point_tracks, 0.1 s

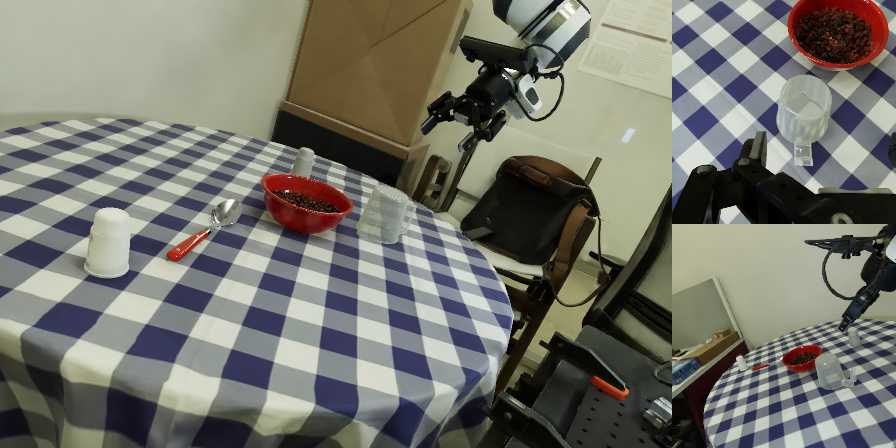R 193 -155 831, -71 68 -19, -61 -47 64, 88. Camera 306, 29 -88 -37
0: (481.6, 100.8, 0.853)
1: (462.8, 151.6, 0.796)
2: (418.4, 131.2, 0.865)

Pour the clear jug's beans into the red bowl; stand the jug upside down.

0: (482.5, 106.3, 0.853)
1: (463.3, 157.9, 0.797)
2: (419.3, 137.1, 0.867)
